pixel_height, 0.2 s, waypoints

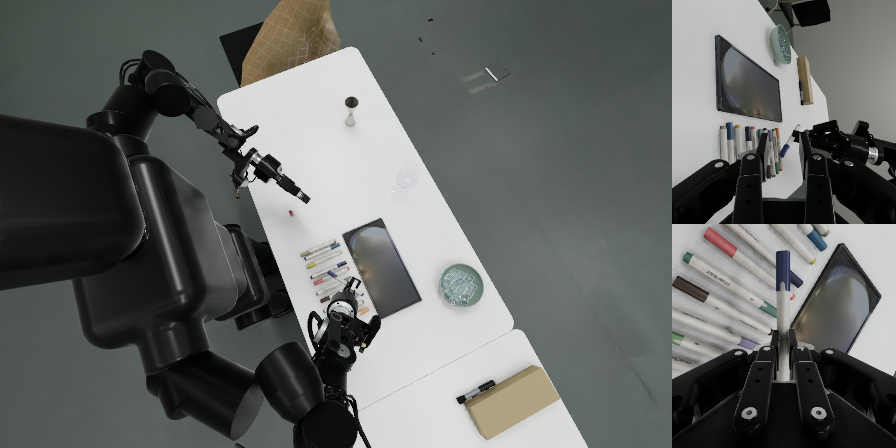R 38 921 65, 16 88 45, 46 -47 75, 11. L -90 848 314, 78 27 -56, 6 -93 -36, 30. Camera 1012, 0 96 27, 100 0 0

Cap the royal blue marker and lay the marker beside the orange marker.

R354297086478471497493 L302192166500499500501
